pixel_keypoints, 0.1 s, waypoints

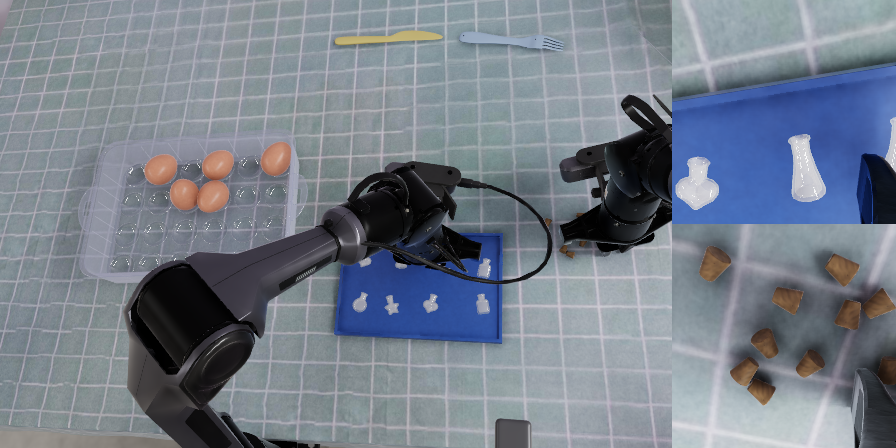R 359 25 852, 22 41 89, 97 -22 -13, 14. L 120 41 876, 22 27 94, 95 17 -27, 15. Camera 863, -21 -38 -90

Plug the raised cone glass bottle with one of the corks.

R791469500763532500786526500 L581507490602546491580540490
